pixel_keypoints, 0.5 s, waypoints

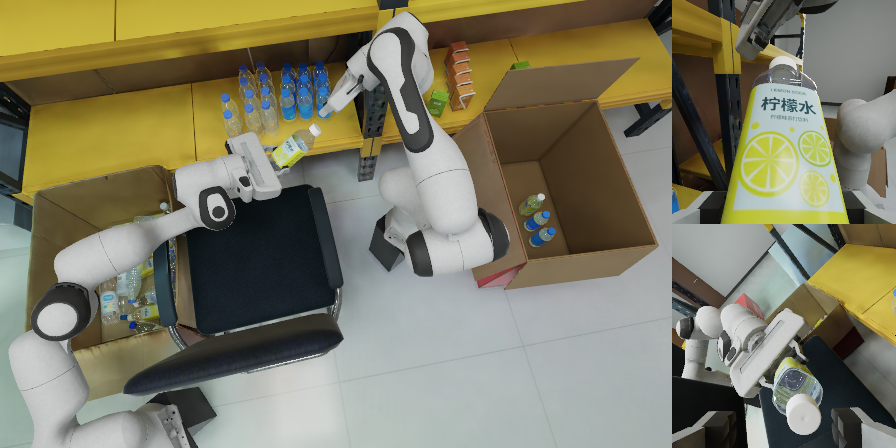R -25 -294 977, -72 54 43, 11 -52 85, 55. L -155 -179 1074, 87 -30 40, 44 84 -32, 56. Camera 1734, 0 -34 -94

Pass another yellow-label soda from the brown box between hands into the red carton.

R524281500486338498492325505 L401414485446404487441388475
